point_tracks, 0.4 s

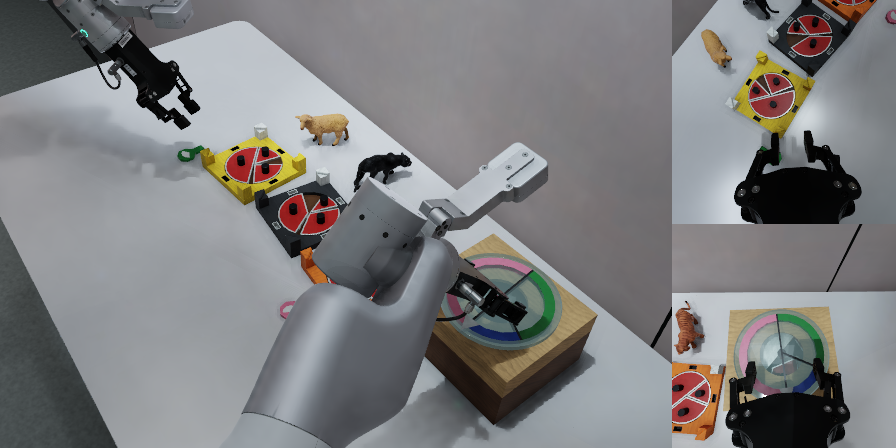R 167 70 754, 56 22 80, 60 56 -57, 69. L -224 -166 1017, 59 66 47, -27 71 -66, 29. Camera 717, 0 -71 -70
0: (440.4, 269.5, 0.658)
1: (459.7, 264.0, 0.779)
2: (518.7, 313.5, 0.728)
10: (124.7, 48.5, 0.961)
11: (177.5, 121.6, 1.001)
12: (191.2, 101.6, 1.033)

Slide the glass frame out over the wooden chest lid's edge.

0: (468.3, 251.9, 0.674)
1: (480.4, 249.9, 0.796)
2: (540.8, 298.2, 0.745)
10: (124.7, 48.5, 0.961)
11: (177.3, 121.8, 1.001)
12: (191.3, 101.5, 1.034)
